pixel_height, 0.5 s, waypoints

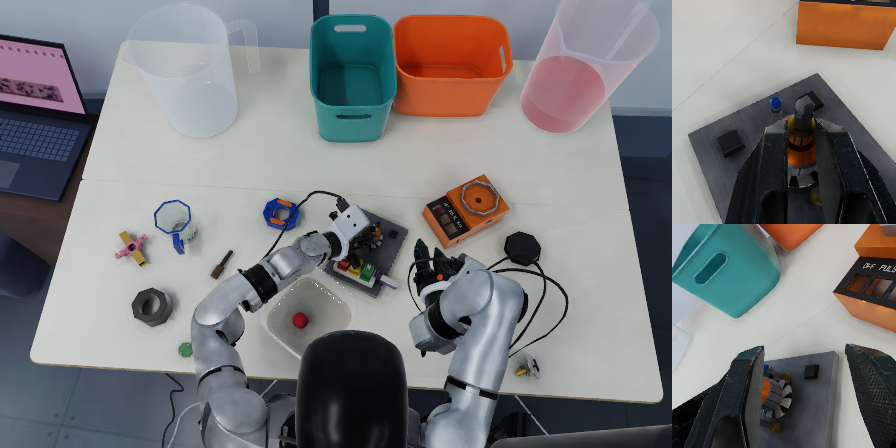R 182 870 341, -5 26 96, 77 62 -13, 42. L 82 922 396, 73 50 47, 54 0 -84, 13. Camera 990, 1 91 41, 100 -1 0

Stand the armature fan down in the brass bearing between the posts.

R429249119500500500501 L371233064499500501487
